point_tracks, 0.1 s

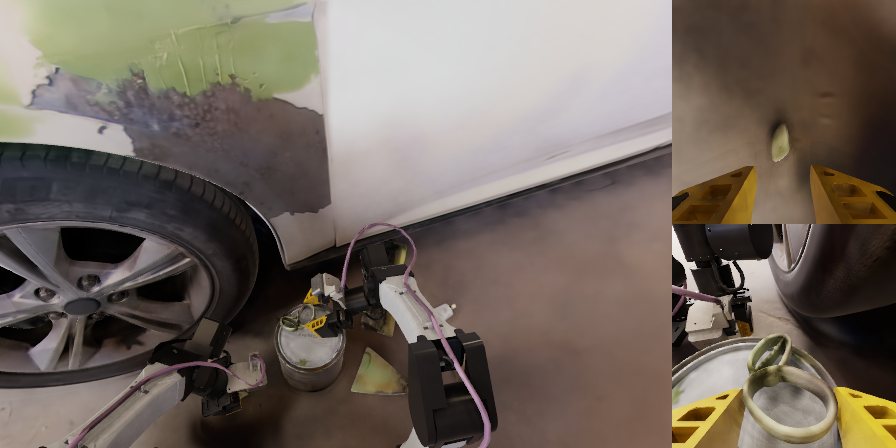R -56 196 745, -93 30 20, -10 -75 66, 53. L -227 379 762, 21 59 78, 29 73 -62, 33. Camera 872, 3 -65 -76
0: (362.1, 299.4, 0.720)
1: (311.1, 329.3, 0.721)
2: (309.4, 298.8, 0.769)
10: (207.4, 380.8, 0.668)
11: (235.9, 405.2, 0.746)
12: (233.4, 380.9, 0.779)

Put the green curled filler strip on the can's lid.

0: (362.5, 299.0, 0.721)
1: (311.4, 328.3, 0.721)
2: (309.6, 299.6, 0.766)
10: (207.4, 380.8, 0.668)
11: (235.8, 405.2, 0.746)
12: (233.3, 381.1, 0.779)
